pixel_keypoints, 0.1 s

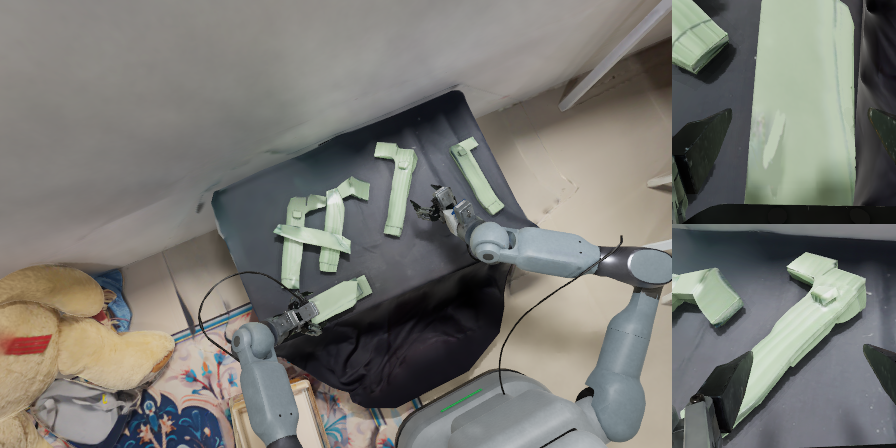R 259 -91 1408, -44 -47 77, 81 -58 11, 80. L -47 248 1403, 54 -15 83, 51 84 -17, 92. Camera 1496, 0 -19 -98

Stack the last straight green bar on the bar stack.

R610481500571470500599440500 L462642487498642488472595489
